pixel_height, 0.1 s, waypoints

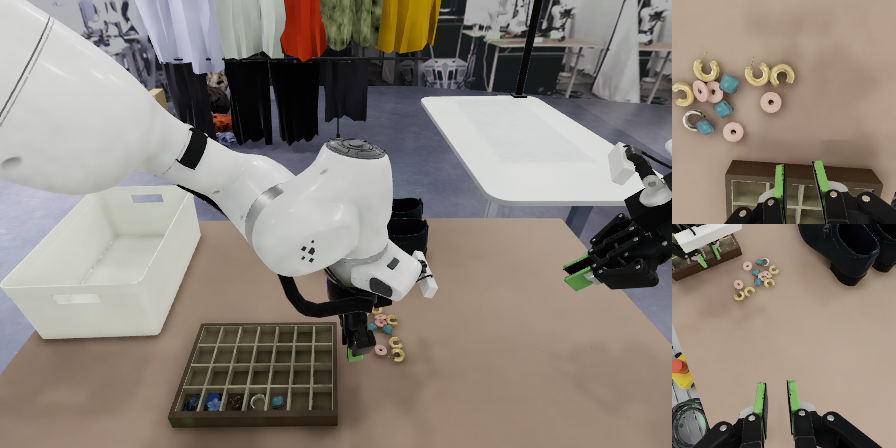R 343 370 405, -53 82 22, 38 0 92, 22. L 24 515 397, 1 100 -1, 25 -1 -97, 30. Camera 577, 0 57 82, 100 0 0

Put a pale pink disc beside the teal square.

R578275207500500500499 L379330062500499501501
